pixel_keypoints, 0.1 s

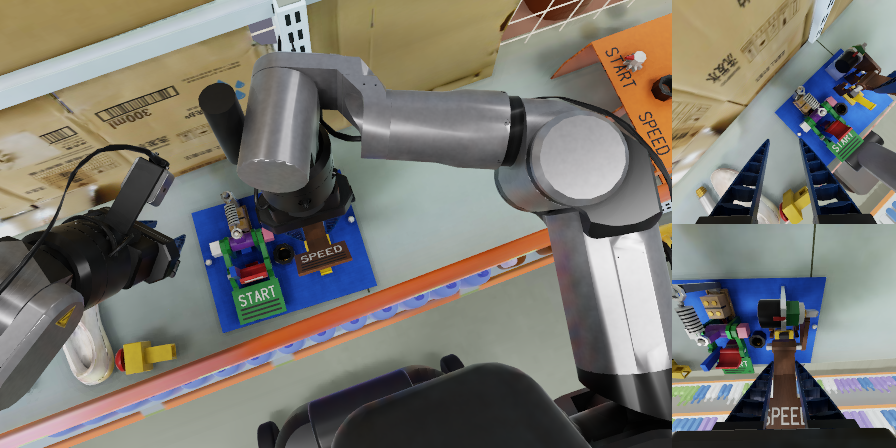R -30 12 757, 7 39 92, 96 -29 5, 30. L -230 13 718, 18 -20 96, 90 42 -8, 40. Camera 846, 0 -19 -98

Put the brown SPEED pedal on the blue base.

R469458506471513507485507505 L279549500349528500313501500
